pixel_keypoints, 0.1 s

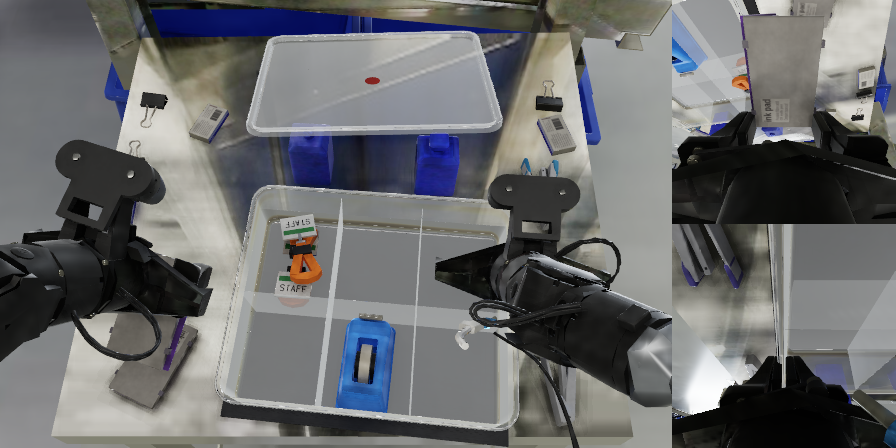R 184 42 698, 11 -9 99, -99 -7 10, 3. L -154 35 588, 24 -3 97, -93 -29 22, 55. Camera 705, -5 -49 -87

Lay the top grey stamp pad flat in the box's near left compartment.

R696590500683561500665558500 L295595509322519497389529512
